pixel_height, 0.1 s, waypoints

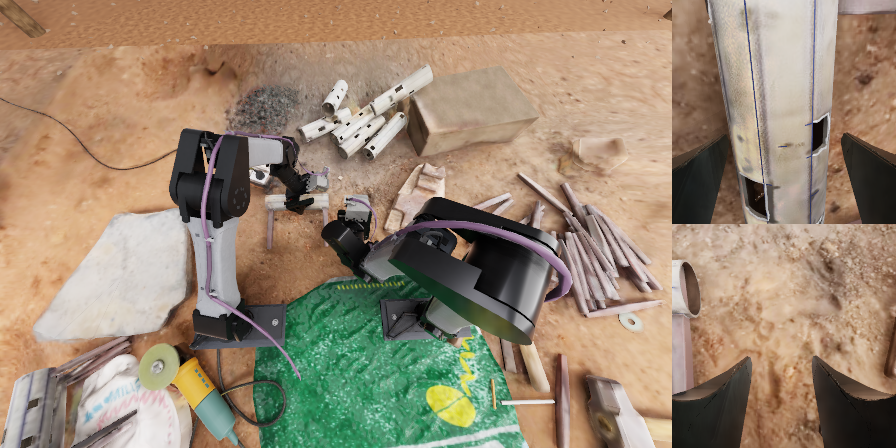R 66 578 238, 10 43 90, 99 -6 -8, 44. L -120 645 332, 41 90 -14, 1 -16 -99, 83. Camera 671, 1 93 36, 100 -1 0

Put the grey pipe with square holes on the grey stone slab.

R366219103486500507501 L299204021504500507501
